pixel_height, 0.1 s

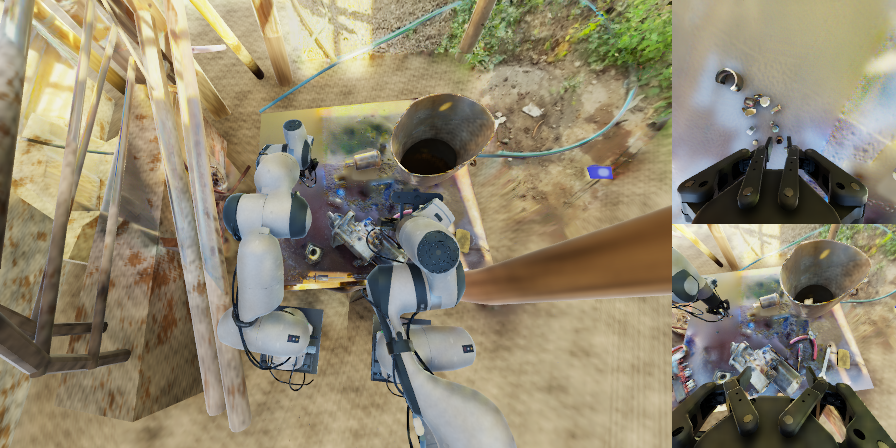R 167 727 267, 5 87 49, 100 -1 -8, 89. L -189 1097 648, 1 100 -1, 89 0 46, 28. Camera 1125, -4 94 34, 100 4 0

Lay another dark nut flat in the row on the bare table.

L307176020500499501501
